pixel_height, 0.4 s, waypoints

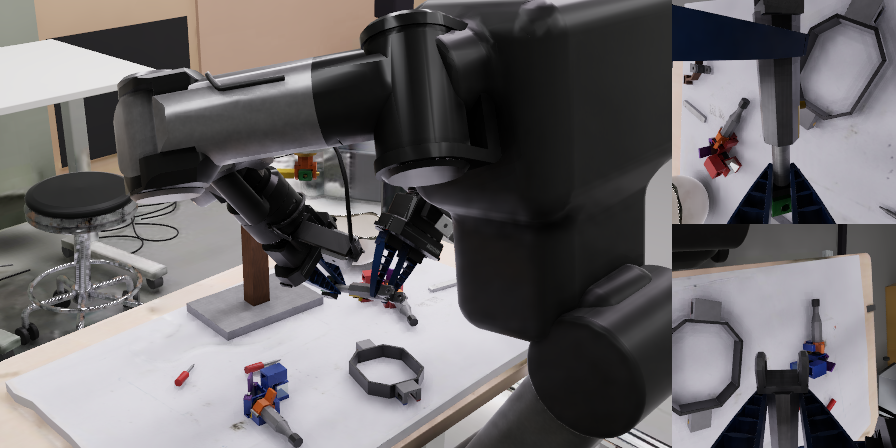R 65 615 1181, -41 77 -48, -65 -62 -43, 22. L 0 631 1235, 55 79 27, -46 56 -69, 12. Camera 768, 0 40 92, 100 0 0

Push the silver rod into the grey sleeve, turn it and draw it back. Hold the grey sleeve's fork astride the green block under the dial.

R381292153499501500478 L340285139500500500488
